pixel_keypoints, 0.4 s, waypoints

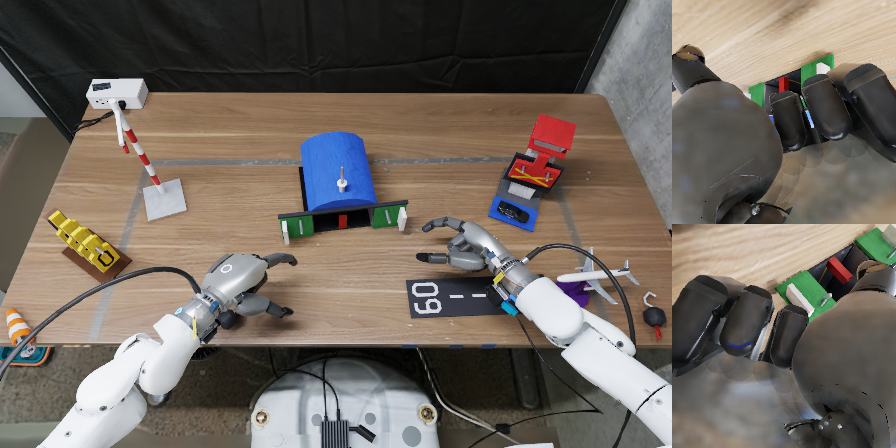R 184 46 896, -77 29 57, -28 65 -70, 68, tips -90 -125 224, -87 -205 225, -38 -138 130, -17 -140 127, 0 -150 119. L -98 127 853, 46 36 81, 3 -92 39, 83, tips -67 125 219, -69 223 219, -22 148 125, -2 150 121, 15 159 110. Camera 869, 0 -53 -85

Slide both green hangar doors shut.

R636508515583507511576553504t500501500i499499500l500500500 L392541557438535546440607529t499498500i499502499
